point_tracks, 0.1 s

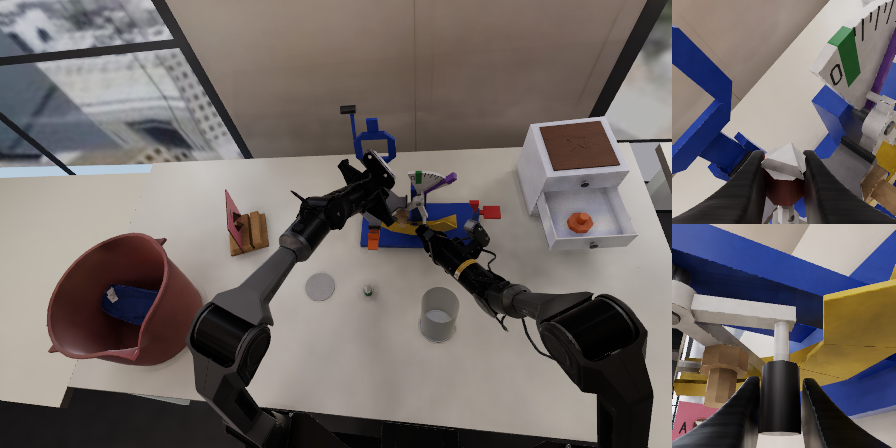R 207 21 886, -44 -53 72, 56 47 69, 19. L 104 -86 825, 57 -30 76, 62 77 -16, 21. Camera 892, -18 -51 -84
0: (459.2, 264.3, 0.799)
1: (421.0, 229.3, 0.873)
2: (427.7, 236.9, 0.900)
10: (354.5, 198.1, 0.734)
11: (390.0, 191.5, 0.822)
12: (377.8, 177.3, 0.829)

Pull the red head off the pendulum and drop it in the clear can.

0: (459.2, 264.3, 0.799)
1: (422.7, 231.2, 0.879)
2: (426.1, 235.1, 0.893)
10: (354.3, 197.1, 0.728)
11: (387.0, 187.3, 0.818)
12: (381.1, 180.3, 0.822)
